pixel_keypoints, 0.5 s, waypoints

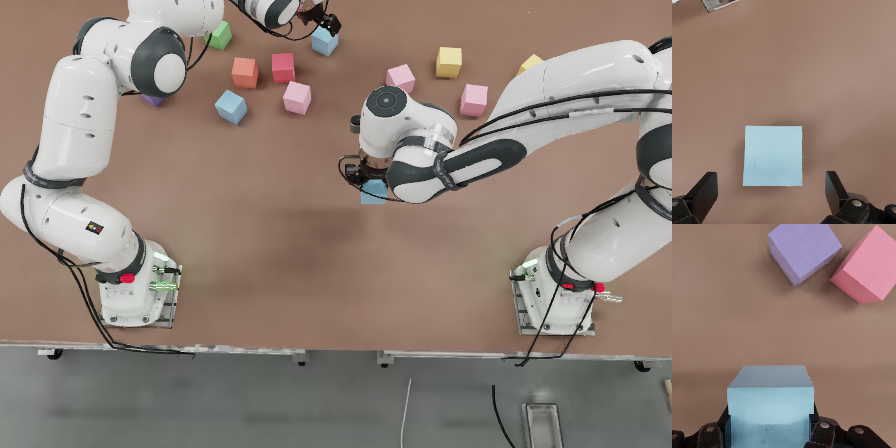R 93 -91 1127, 1 35 94, 100 0 -1, 54. L -44 -574 1354, 21 6 98, 86 47 -21, 86. Camera 1156, -1 -35 -94

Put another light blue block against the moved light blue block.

R544415513528449511552449511 L475176500501217501470196499
